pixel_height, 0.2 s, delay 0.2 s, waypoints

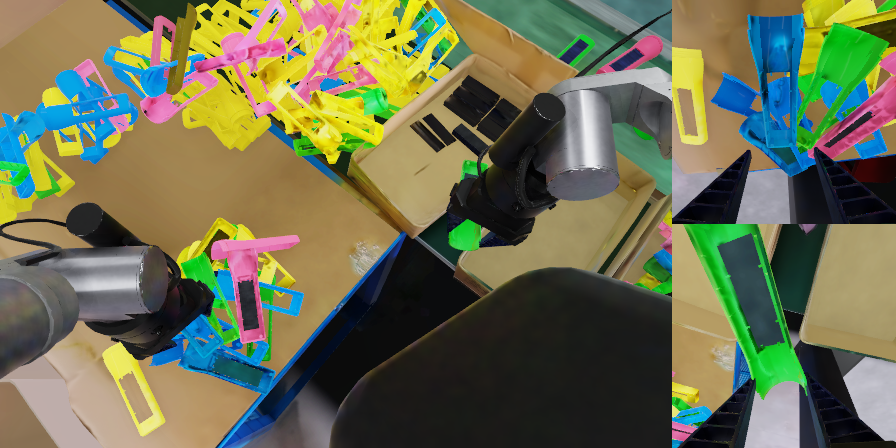R 213 692 236, -14 99 1, 88 13 -45, 51. L -228 702 88, 0 100 0, 73 0 69, 64. Camera 878, 0 94 35, 100 0 0

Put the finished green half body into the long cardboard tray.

R514268131499510496460 L189328175500500500499
